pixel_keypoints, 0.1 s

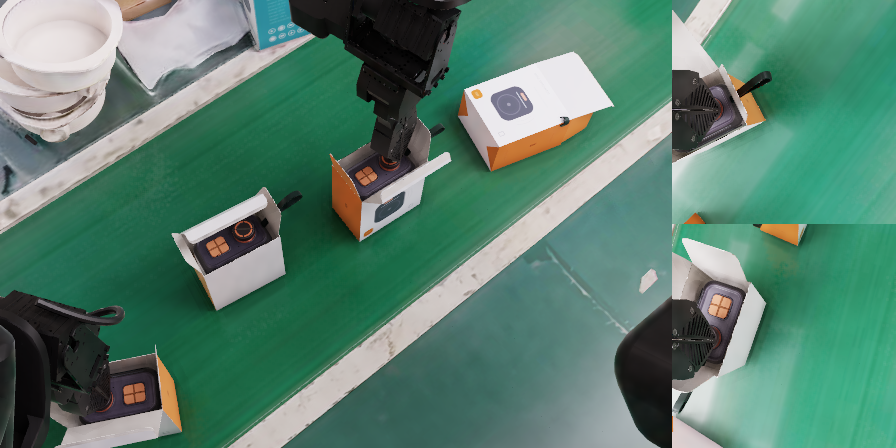R 68 -91 979, 1 45 89, 60 -71 36, 0. L -252 176 847, 0 45 89, 28 -86 43, 0. Camera 954, 0 -45 -89

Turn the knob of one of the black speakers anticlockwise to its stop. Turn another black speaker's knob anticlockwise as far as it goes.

R562299500551395500561378500 L225701504264738503257766504
